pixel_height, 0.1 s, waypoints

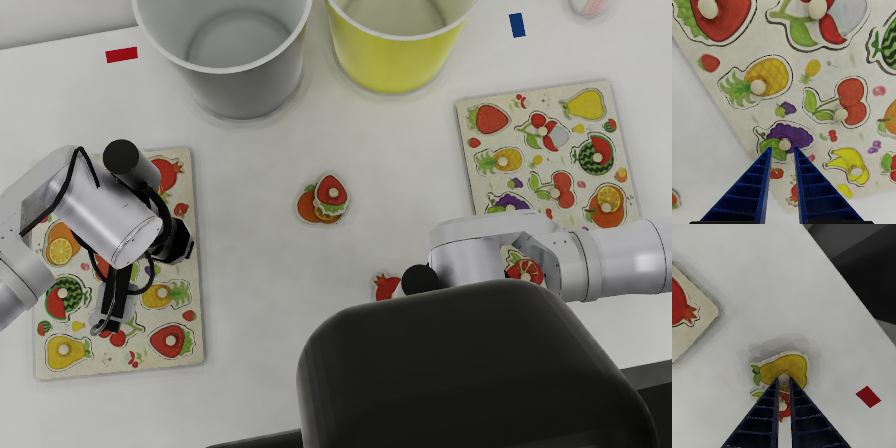R 122 1074 109, 4 100 -5, -53 -2 -85, 12. L -233 1078 208, 0 100 1, -97 0 25, 25. Camera 1112, 0 98 21, 100 0 0

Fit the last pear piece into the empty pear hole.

R452289058502477502488 L156242048500506500501
